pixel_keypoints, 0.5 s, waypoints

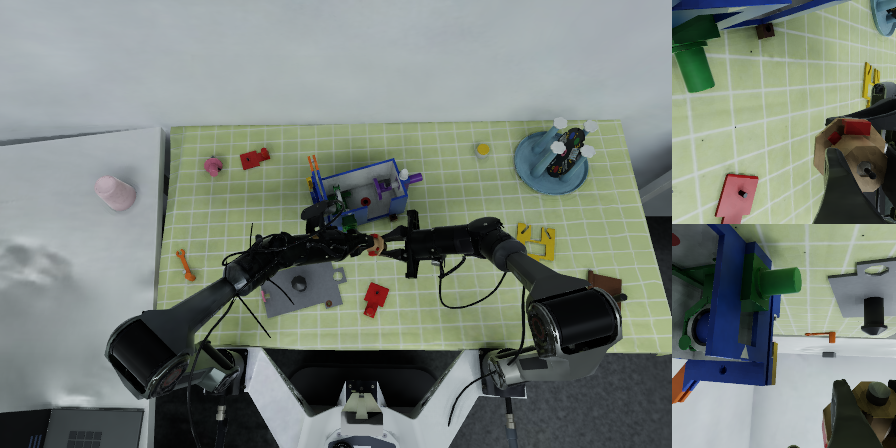R 100 50 899, -83 10 54, -6 96 -28, 22. L 57 38 867, 75 -5 67, 64 -23 -73, 25. Camera 999, -6 -33 -94

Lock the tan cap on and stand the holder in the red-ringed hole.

R599527499546523496546545500 L483536504534528506523530497
